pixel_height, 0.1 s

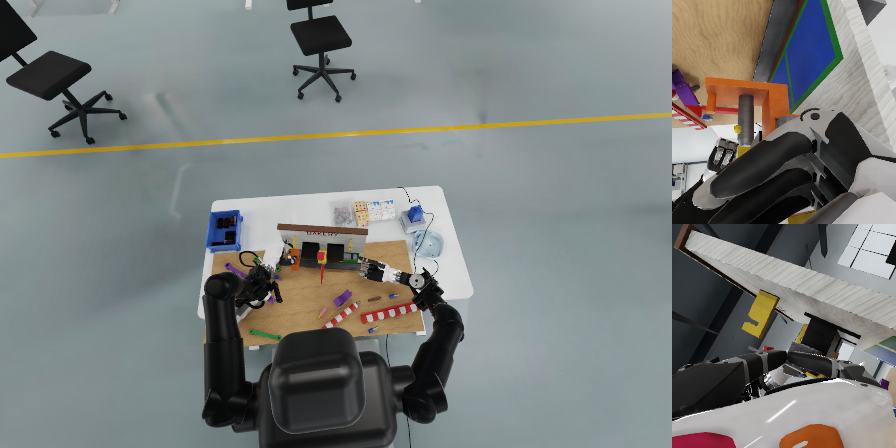R 88 1114 470, -81 -48 34, -30 84 45, 0, tips -23 132 184, -25 158 191, -32 130 140, -50 131 137, -69 135 136. L -162 1110 487, 70 66 25, -23 -12 97, 31, tips 26 122 190, 26 173 196, 33 132 138, 50 134 137, 68 137 134. Camera 1314, 0 87 49, 100 0 0

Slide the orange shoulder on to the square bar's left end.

R358257200500500500500t500499500i500500500 L296253204499504498469t499499500i500500500
